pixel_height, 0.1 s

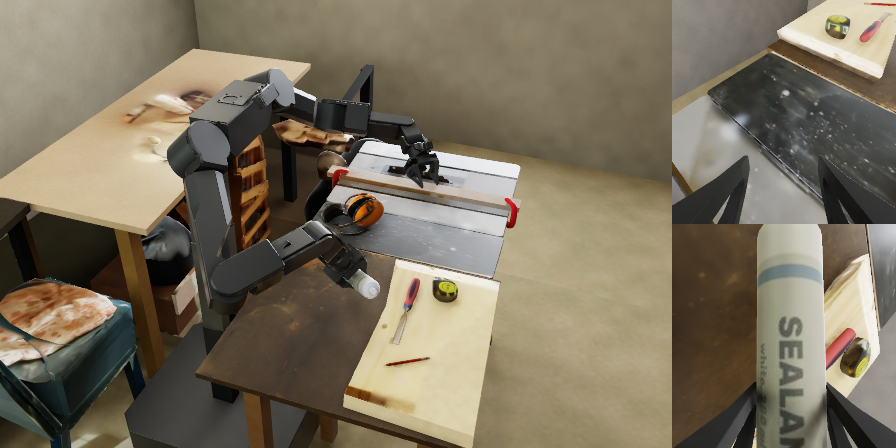R 57 1139 1404, 46 84 29, 69 -55 47, 47. L 306 1131 1890, 30 51 -81, -94 0 -35, 53. Camera 1262, 0 56 83, 100 0 0

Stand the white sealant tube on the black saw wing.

R367262133486477481456 L429183131500500500501
